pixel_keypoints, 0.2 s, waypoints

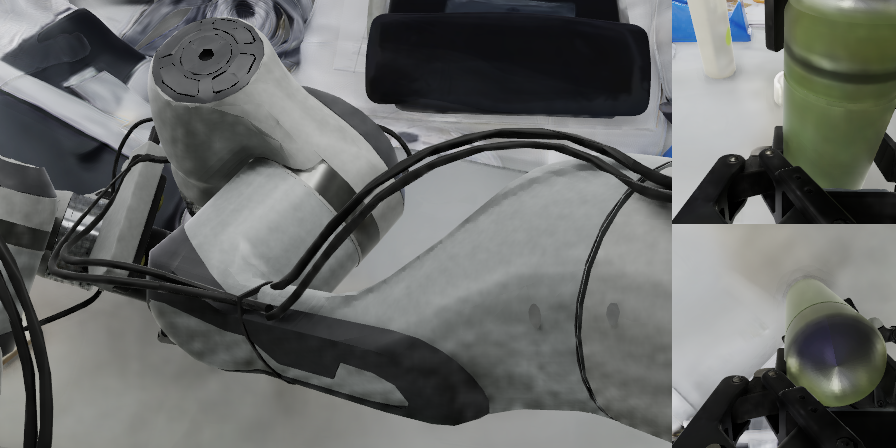R -77 44 825, 0 42 91, -69 66 -30, 64. L -71 80 888, 92 31 23, -19 89 -42, 65. Camera 956, 0 -42 -91

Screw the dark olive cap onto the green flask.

R410492500439548493406595507 L320563500427643510437585490
